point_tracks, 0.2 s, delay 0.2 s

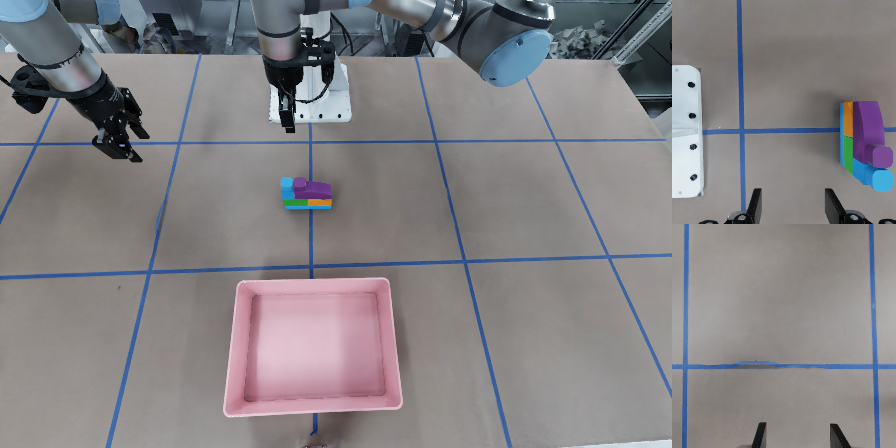R -424 -166 618, -5 41 91, -4 -91 41, 60. L -106 -246 677, -5 42 91, 3 91 -42, 60. Camera 707, 5 -42 -91
0: (100.4, 102.9, 0.509)
1: (134.5, 162.4, 0.602)
2: (143.5, 132.6, 0.634)
10: (285.0, 74.3, 0.569)
11: (290.3, 132.7, 0.661)
12: (291.5, 107.1, 0.694)

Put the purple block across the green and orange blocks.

done
